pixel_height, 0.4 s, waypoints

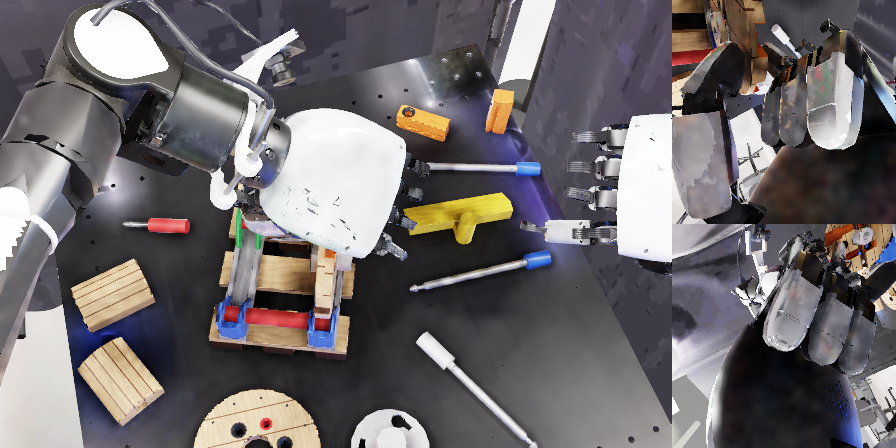R 205 538 290, -25 97 -7, 96 24 -14, 52, tips 31 109 73, 32 32 80, 25 75 6, 39 75 -6, 52 74 -22. L -5 570 315, -1 100 -2, 99 1 -11, 12, tips 24 -86 66, 22 -47 69, 23 -72 9, 39 -70 -3, 56 -67 -12. Camera 698, 0 87 49, 100 0 0

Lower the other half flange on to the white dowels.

R604238160500500500506t500499500i500500500 L330234120500500500488
